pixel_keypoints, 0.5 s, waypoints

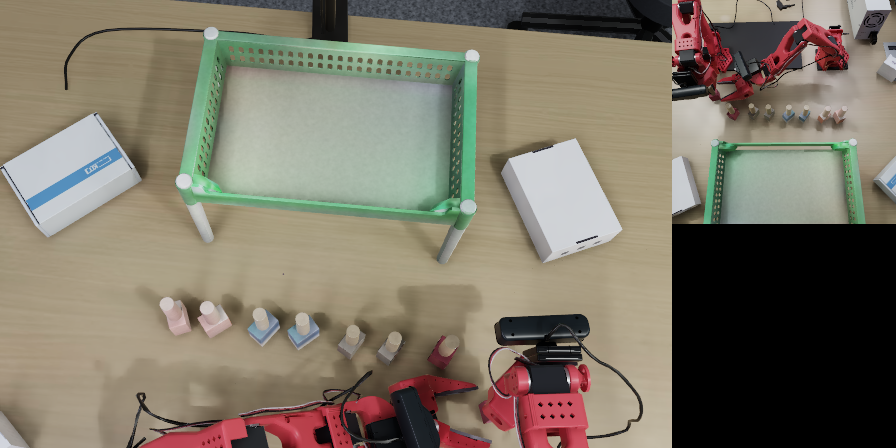R 183 189 760, -2 38 93, -73 62 -27, 14. L 150 199 785, 90 -12 43, -26 -92 29, 53. Camera 831, 2 -36 -93

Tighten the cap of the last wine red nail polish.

R685642522656676516657702517 L524808495608716496630821495
